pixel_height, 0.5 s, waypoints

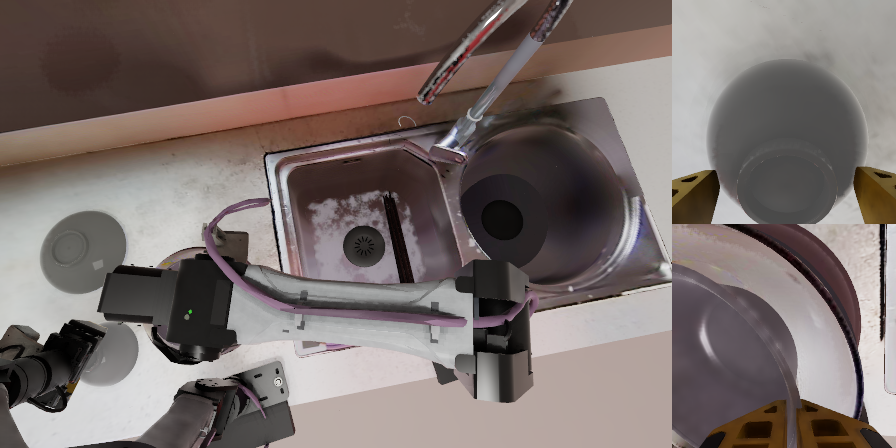R -168 542 5, -24 97 1, 97 24 1, 4. L -437 637 -89, -14 99 6, 39 0 92, 70. Camera 699, 0 97 23, 100 0 0

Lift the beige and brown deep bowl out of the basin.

R226303157499500500520 L084358062500500500432
